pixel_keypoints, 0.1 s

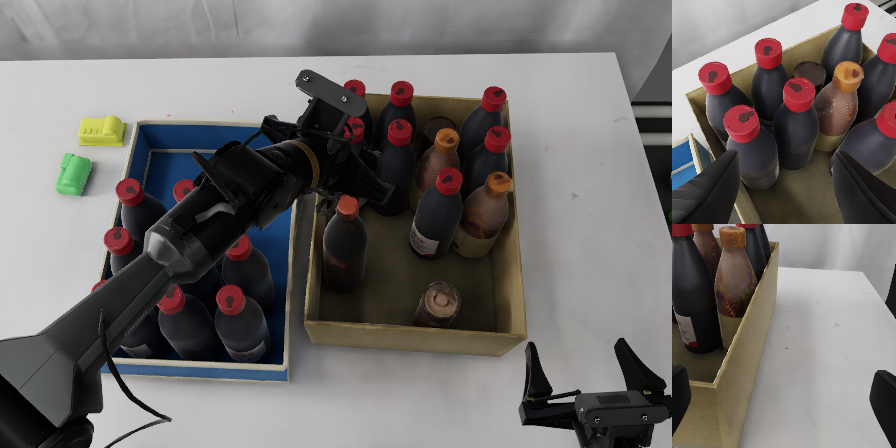R 283 152 711, -4 -74 67, 100 -5 1, 100. L 19 -91 723, 43 -25 86, 81 52 -26, 54. Camera 865, 1 -46 -89

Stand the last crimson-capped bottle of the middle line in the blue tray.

R775844500687697500792689500 L502428527571439524521387527
